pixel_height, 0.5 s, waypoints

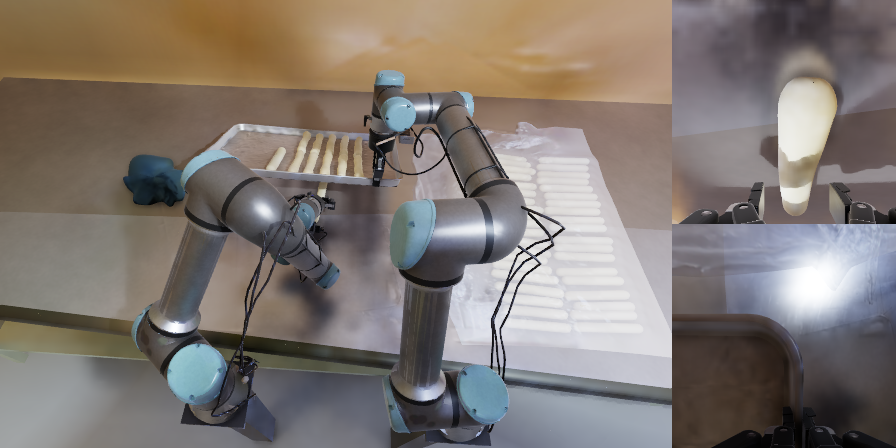R 143 868 763, -3 96 -29, -9 -30 -95, 9. L -36 1045 838, 15 63 76, -98 1 19, 53. Camera 1080, 2 82 57, 100 -2 0

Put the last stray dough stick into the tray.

R376182212500500500491 L320198018500500500479
